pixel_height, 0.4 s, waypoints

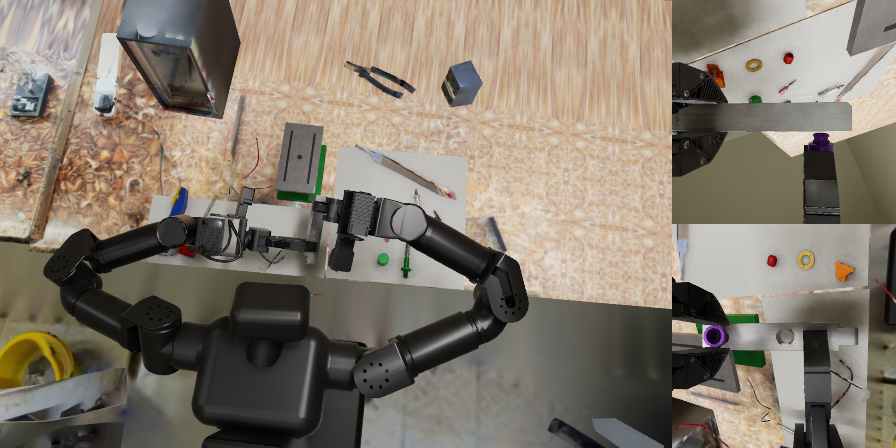R -27 1248 403, -32 87 37, -93 -37 7, 23. L -64 1317 321, 93 36 -4, 32 -88 -36, 26. Camera 1445, 0 96 28, 100 0 0

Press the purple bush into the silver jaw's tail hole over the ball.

R324207194500500500477 L310246128500500500474
